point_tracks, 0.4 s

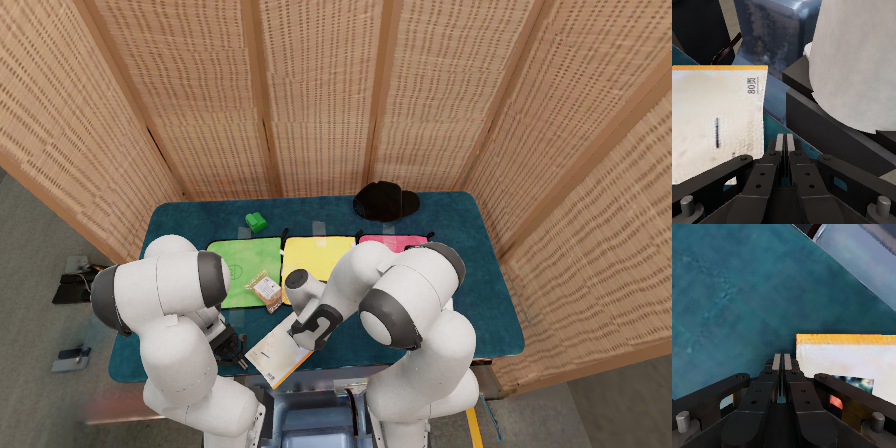R -57 366 1176, 16 67 73, -72 58 -38, 1. L -303 451 1118, 51 81 29, -72 58 -38, 1. Camera 1208, 2 -54 -84
0: (312.2, 314.7, 1.089)
1: (321.7, 329.2, 1.180)
2: (317.1, 333.6, 1.172)
10: (220.2, 336.7, 1.083)
11: (239.9, 365.7, 1.113)
12: (245.3, 360.8, 1.122)

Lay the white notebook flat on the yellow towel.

0: (305.9, 318.9, 1.081)
1: (315.7, 333.8, 1.172)
2: (311.3, 338.0, 1.164)
10: (222.6, 335.5, 1.081)
11: (242.2, 364.8, 1.111)
12: (247.4, 360.2, 1.119)
